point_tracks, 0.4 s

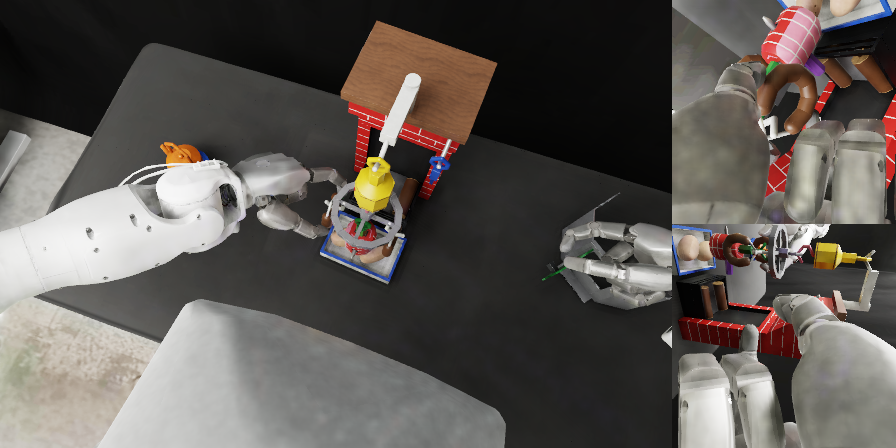R 309 42 625, -94 11 34, -26 42 -87, 27, tips -46 -80 195, -44 -112 195, -22 -77 96, -3 -81 91, 17 -87 82. L -14 -19 760, 60 48 64, 39 -87 29, 56, tips -48 71 198, -49 140 197, -17 82 97, 2 84 90, 22 86 82. Camera 875, 0 -32 -95
0: (675.5, 247.3, 0.585)
1: (566.2, 247.0, 0.646)
2: (572.1, 264.2, 0.605)
3: (-0.046, -0.080, 0.195)
4: (-0.044, -0.112, 0.195)
5: (-0.022, -0.077, 0.096)
6: (-0.003, -0.081, 0.091)
7: (0.017, -0.087, 0.082)
10: (276.6, 171.4, 0.683)
11: (336.3, 192.1, 0.771)
12: (317.6, 233.1, 0.749)
13: (-0.048, 0.071, 0.198)
14: (-0.049, 0.140, 0.197)
15: (-0.017, 0.082, 0.097)
16: (0.002, 0.084, 0.090)
17: (0.022, 0.086, 0.082)

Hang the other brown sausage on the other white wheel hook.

0: (675.7, 247.3, 0.585)
1: (566.2, 246.6, 0.647)
2: (572.4, 264.7, 0.604)
3: (-0.046, -0.081, 0.195)
4: (-0.043, -0.112, 0.194)
5: (-0.022, -0.078, 0.096)
10: (279.4, 174.3, 0.688)
11: (333.2, 205.9, 0.770)
12: (325.3, 223.5, 0.761)
14: (-0.049, 0.139, 0.197)
